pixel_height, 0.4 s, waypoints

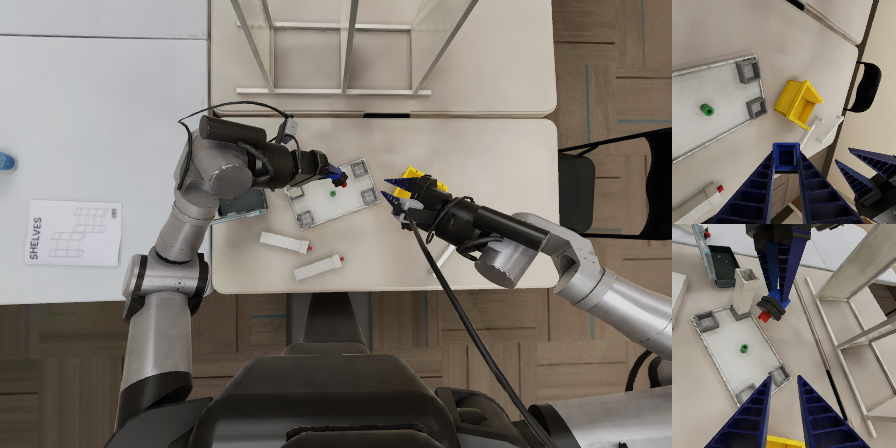R 143 590 101, -67 60 45, 23 -40 89, 27. L 20 613 139, 70 70 14, 68 -72 17, 24. Camera 849, 4 100 2, 100 -4 0

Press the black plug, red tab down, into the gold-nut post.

R386187259500500500501 L321172247552545512477
